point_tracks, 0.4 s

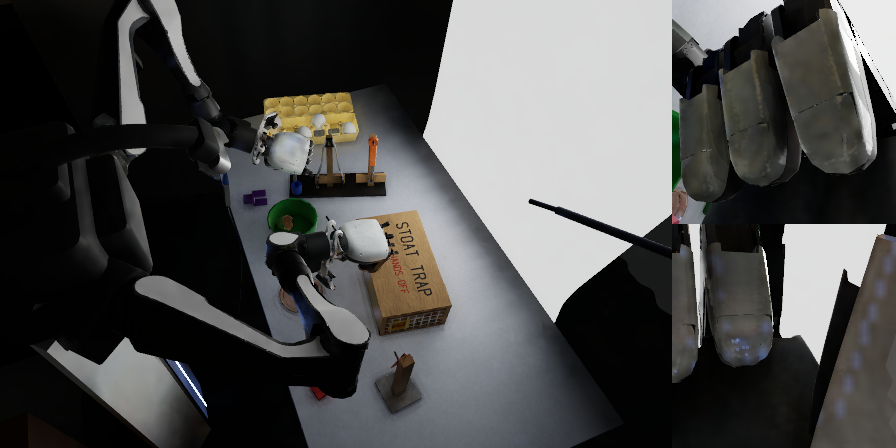R 54 62 1097, 3 -7 100, -98 19 4, 47, tips 33 108 70, 35 35 77, 22 72 5, 35 72 -11, 51 70 -24. L -107 -147 1261, -1 59 81, 97 19 -13, 11, tips 38 -89 69, 36 -51 70, 19 -71 12, 34 -70 -2, 41 -78 -26. Camera 1023, 0 -60 -80
0: (361.5, 260.0, 0.978)
1: (375.1, 249.3, 1.096)
2: (345.2, 255.1, 1.099)
3: (0.033, 0.108, 0.070)
4: (0.035, 0.035, 0.077)
5: (0.022, 0.072, 0.005)
6: (0.035, 0.072, -0.011)
7: (0.051, 0.070, -0.024)
10: (290.7, 131.2, 1.164)
11: (299.8, 167.3, 1.259)
12: (288.0, 165.2, 1.263)
13: (0.038, -0.089, 0.069)
14: (0.036, -0.051, 0.070)
15: (0.019, -0.071, 0.012)
16: (0.034, -0.070, -0.002)
17: (0.041, -0.078, -0.026)

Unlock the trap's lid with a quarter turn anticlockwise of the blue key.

0: (361.6, 260.0, 0.978)
1: (374.4, 249.4, 1.096)
2: (346.0, 254.9, 1.099)
3: (0.033, 0.109, 0.070)
10: (291.0, 133.5, 1.171)
11: (298.1, 169.1, 1.265)
12: (290.6, 167.9, 1.268)
13: (0.038, -0.090, 0.069)
